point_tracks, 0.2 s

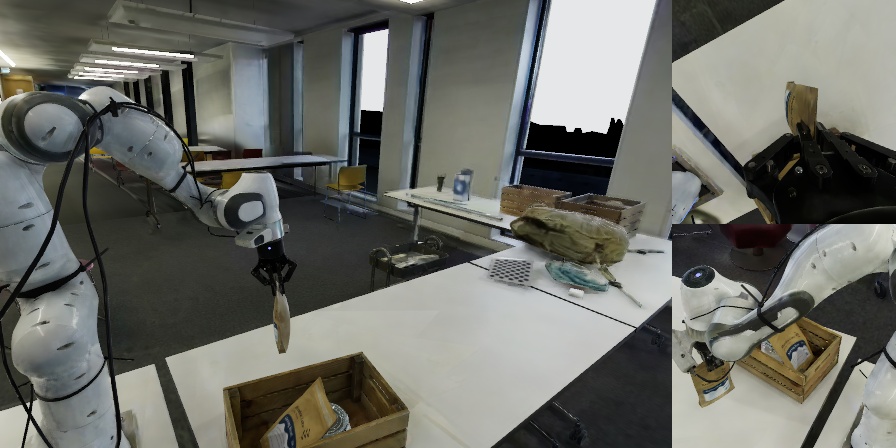R -161 192 1025, 12 95 29, 98 -16 12, 11. Camera 724, 3 -96 -28
0: (271.5, 252.8, 0.990)
1: (273.2, 293.3, 1.023)
2: (284.2, 291.3, 1.027)

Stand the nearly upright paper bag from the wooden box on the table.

0: (271.6, 264.4, 1.013)
1: (274.9, 303.1, 1.048)
2: (281.8, 301.9, 1.050)
